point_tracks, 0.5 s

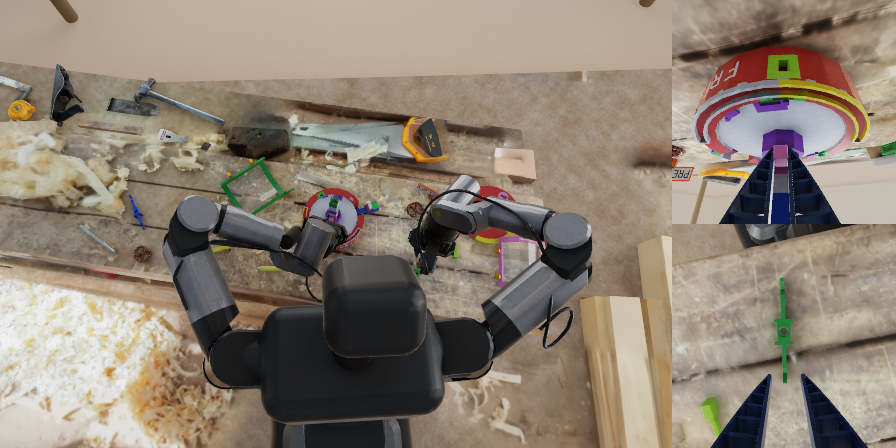R 248 89 1244, -9 53 85, -95 -31 9, 28. L -17 -5 1252, 15 -19 97, -94 -32 8, 11. Camera 1271, 1 -30 -95
0: (435.0, 234.1, 1.143)
1: (431.3, 258.1, 1.242)
2: (415.2, 252.9, 1.247)
10: (322.7, 230.6, 1.135)
11: (325.0, 220.4, 1.253)
12: (335.3, 223.9, 1.250)

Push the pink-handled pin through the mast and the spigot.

0: (434.9, 234.0, 1.143)
1: (431.2, 258.1, 1.242)
2: (415.1, 252.9, 1.247)
10: (323.6, 228.4, 1.137)
11: (327.7, 218.9, 1.254)
12: (334.3, 221.2, 1.253)
